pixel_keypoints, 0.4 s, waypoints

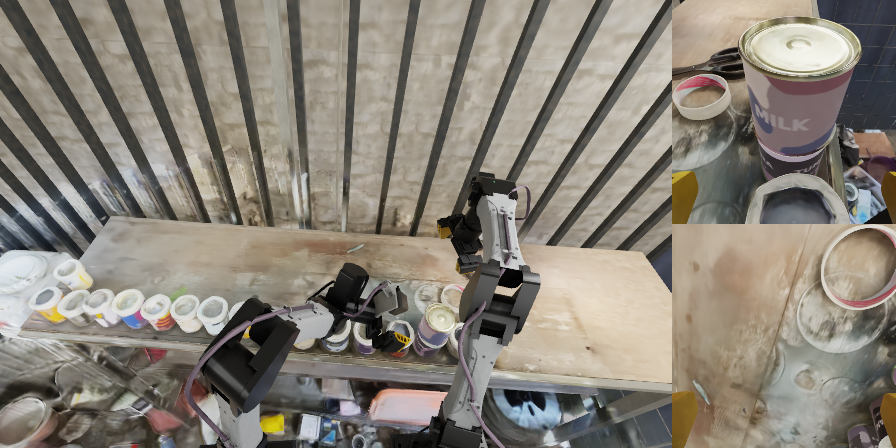R 312 73 880, -11 58 81, 22 81 -54, 94. L 163 234 796, 92 28 26, -2 71 -70, 94. Camera 872, 1 -68 -73

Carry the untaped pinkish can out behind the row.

R635503500607514500624568500 L552636507603682492595617492
